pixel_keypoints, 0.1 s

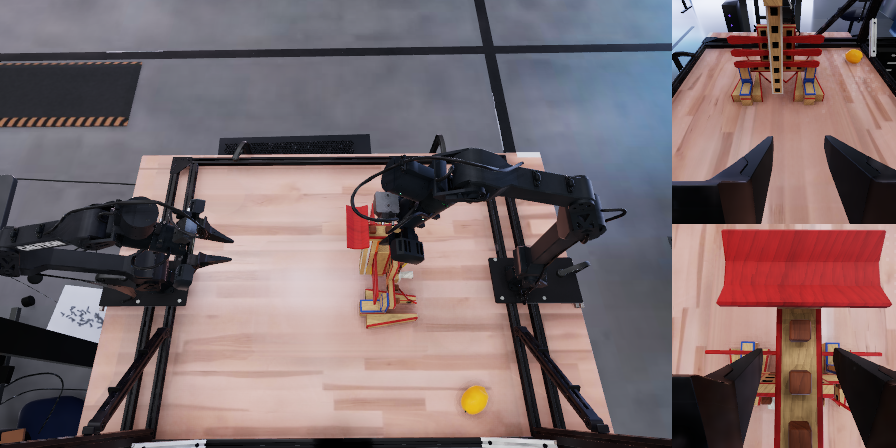R 96 13 802, -47 38 80, -1 -90 43, 49. L -228 55 824, 88 21 43, 0 90 -43, 37. Camera 1024, 0 -42 -91

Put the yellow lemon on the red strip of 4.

R598462464558527466555476470 L333522502392561503395520506
